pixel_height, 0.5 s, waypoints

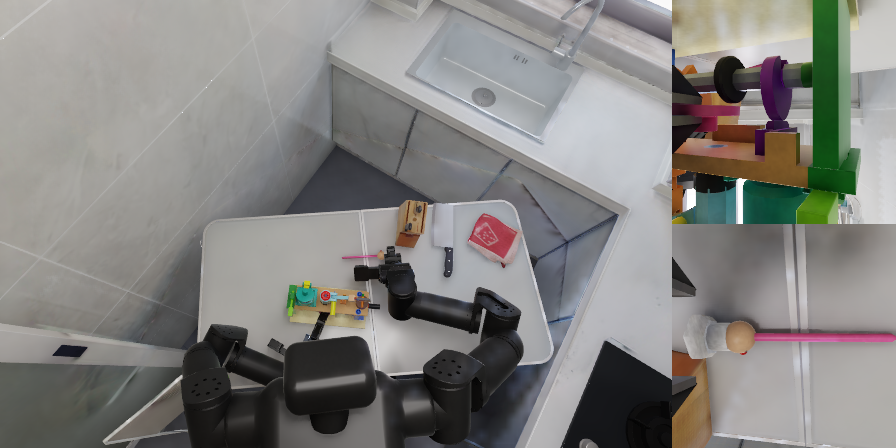R 188 1303 362, 6 87 50, -8 -49 87, 59. L -44 1280 164, 39 2 92, 3 -100 1, 8. Camera 1373, 0 93 35, 100 0 0

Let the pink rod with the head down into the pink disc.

R391259070500500500499 L324312093500500500498
